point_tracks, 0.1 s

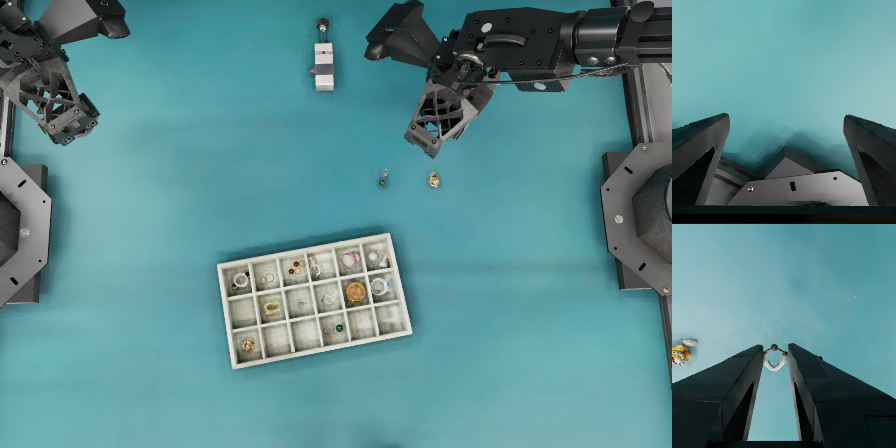R 152 -136 788, 5 21 98, 62 -77 14, 12. L -328 -143 727, -1 21 98, 61 78 -16, 63. Camera 794, 0 -20 -98
0: (464.3, 81.2, 0.671)
1: (442.7, 130.8, 0.786)
2: (457.1, 112.7, 0.790)
10: (18.0, 61.0, 0.610)
11: (86.9, 133.0, 0.721)
12: (50.7, 82.2, 0.734)

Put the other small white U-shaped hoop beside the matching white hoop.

0: (447.7, 100.3, 0.650)
1: (429.5, 144.3, 0.765)
2: (437.0, 131.7, 0.769)
10: (18.0, 60.7, 0.610)
11: (87.0, 132.8, 0.721)
12: (50.7, 81.9, 0.734)
